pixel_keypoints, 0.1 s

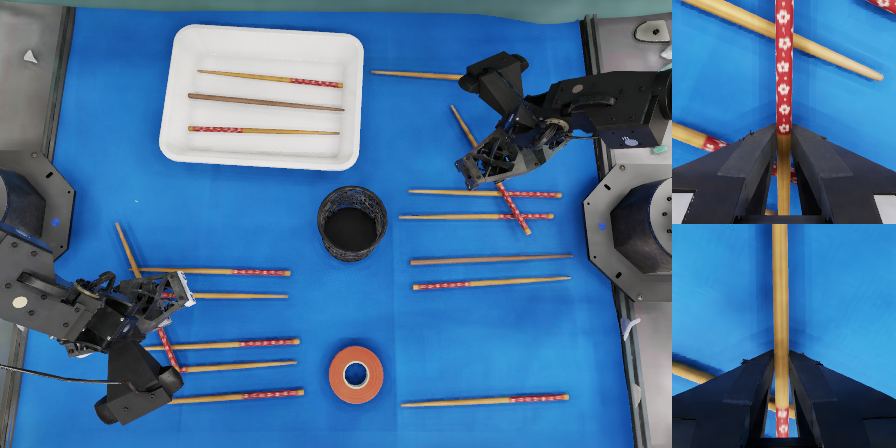R 242 -81 685, -1 21 98, 90 -42 10, 5. L -261 127 632, -3 21 98, -90 43 -12, 5. Camera 665, 2 -21 -98

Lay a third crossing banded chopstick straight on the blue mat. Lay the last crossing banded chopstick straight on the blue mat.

R694368475653420479665412479 L273632468308640474321630473
